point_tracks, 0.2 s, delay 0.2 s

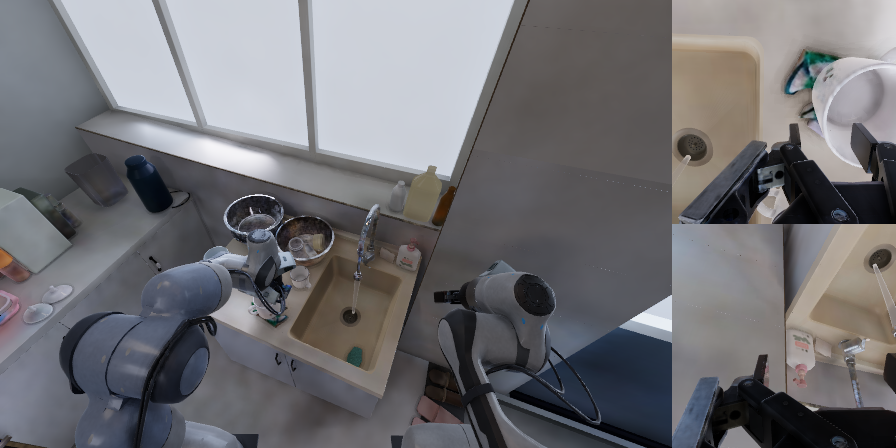R 335 208 827, 0 26 97, -100 0 0, 88. L -224 272 1104, -1 69 72, -94 -26 24, 45. Camera 1133, 0 -68 -73
0: (474.7, 297.1, 0.712)
1: (474.5, 298.1, 0.827)
2: (436.1, 297.9, 0.828)
10: (271.4, 278.5, 1.018)
11: (268.6, 293.8, 1.112)
12: (284.0, 299.2, 1.096)

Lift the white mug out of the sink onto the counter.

10: (272.3, 286.1, 1.044)
11: (274.1, 301.7, 1.134)
12: (279.9, 303.8, 1.128)
